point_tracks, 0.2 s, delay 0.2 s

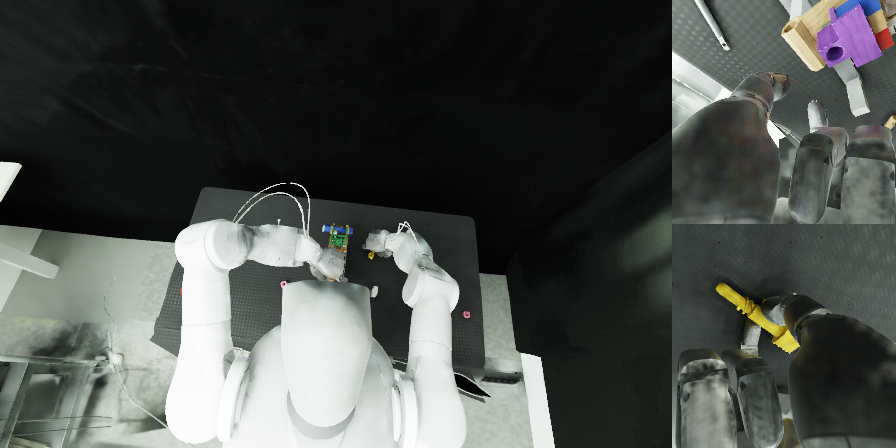R 155 108 1318, 7 30 95, 80 55 -23, 9, tips -38 -88 191, -36 -102 191, -21 -77 97, -3 -80 91, 17 -87 79. L -10 190 1111, 2 44 90, 100 -1 -2, 27, tips -44 83 194, -42 116 194, -20 80 100, 0 82 92, 19 85 84. Camera 1242, 2 -43 -90
0: (375.6, 243.7, 1.204)
1: (371.2, 248.7, 1.322)
2: (377.3, 252.8, 1.315)
3: (-0.038, -0.088, 0.191)
4: (-0.036, -0.102, 0.191)
5: (-0.021, -0.077, 0.097)
6: (-0.003, -0.080, 0.091)
7: (0.017, -0.087, 0.079)
10: (331.8, 268.2, 1.003)
11: (340.0, 279.5, 1.110)
12: (326.2, 279.5, 1.111)
13: (-0.044, 0.083, 0.194)
14: (-0.042, 0.116, 0.194)
15: (-0.020, 0.080, 0.100)
16: (0.000, 0.082, 0.092)
17: (0.019, 0.085, 0.084)

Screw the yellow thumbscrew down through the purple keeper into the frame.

0: (376.6, 241.1, 1.182)
1: (372.9, 247.1, 1.298)
2: (377.1, 250.0, 1.294)
10: (334.1, 267.2, 0.995)
11: (344.9, 277.7, 1.101)
12: (330.5, 278.6, 1.105)
14: (-0.042, 0.115, 0.194)
